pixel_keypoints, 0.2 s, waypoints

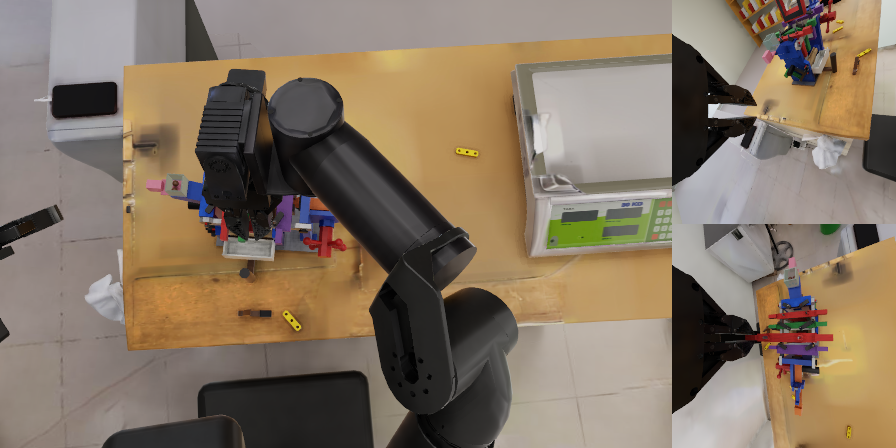R -121 7 845, -1 45 89, 100 7 -2, 10. L -451 -12 917, 28 -32 90, -90 25 36, 20. Camera 1113, 0 -21 -98

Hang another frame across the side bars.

R406447510409509508423510508 L153529500204494501225483499
